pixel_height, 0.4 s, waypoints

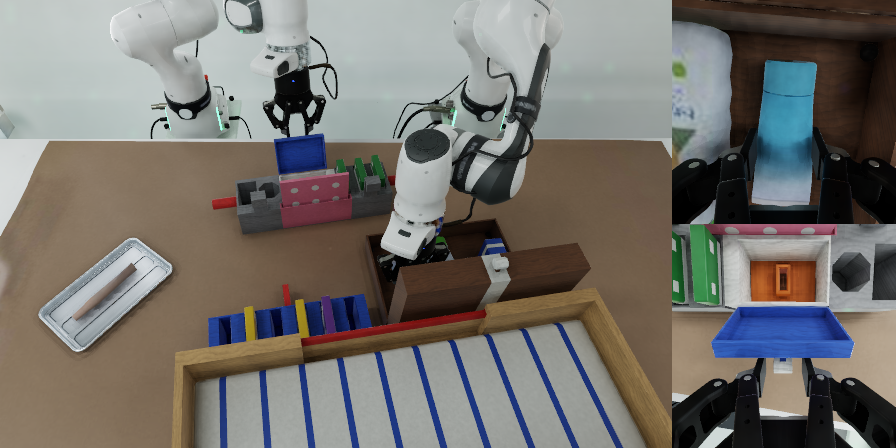R -86 733 805, 4 97 -25, -98 0 -18, 38. L 153 836 484, 4 99 -13, -97 0 -24, 45. Camera 860, 0 80 60, 100 0 0

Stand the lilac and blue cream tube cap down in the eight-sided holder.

R295116186504501498499 L411268077502496502460
